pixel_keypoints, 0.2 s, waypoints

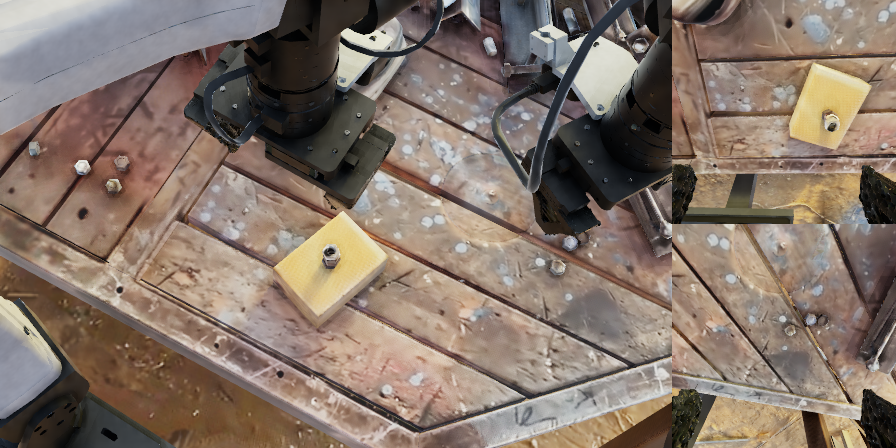R 204 -23 629, -7 42 91, 87 -42 26, 93. L -37 -46 619, -7 41 91, 86 49 -15, 93. Camera 696, 7 -40 -91

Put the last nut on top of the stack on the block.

done
